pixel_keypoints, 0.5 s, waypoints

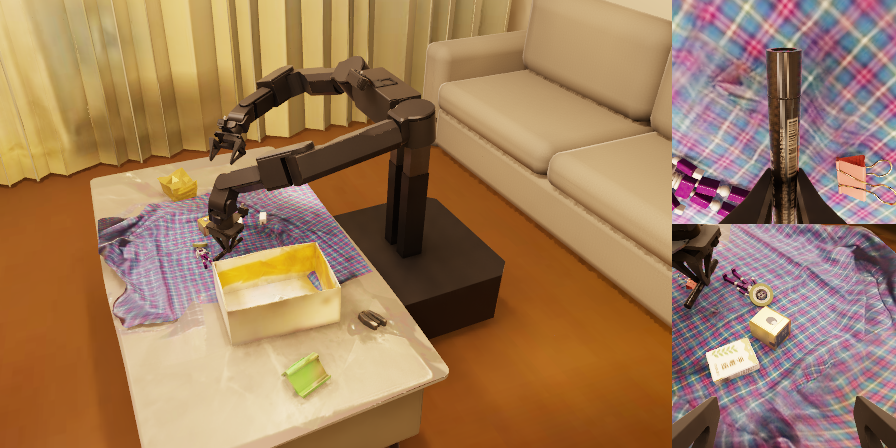R -393 -222 2127, -29 87 -39, -94 -19 28, 76. L -339 77 1939, 0 82 57, 86 29 -42, 12. Base. Camera 1200, 0 -83 -56

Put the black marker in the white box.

R399362500400407499373401501 L388460469394510473389506471 B500500500
